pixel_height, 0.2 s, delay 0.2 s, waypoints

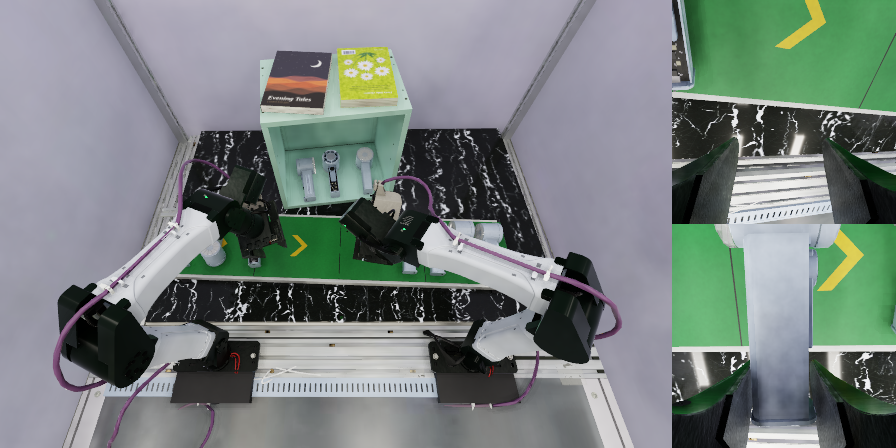R 70 705 337, -7 84 54, 98 14 -10, 37. L -164 707 349, 21 93 31, 93 -28 21, 57. Camera 853, -1 86 51, 100 1 0

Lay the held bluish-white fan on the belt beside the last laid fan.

R373249111523497483463 L259243131540500524501
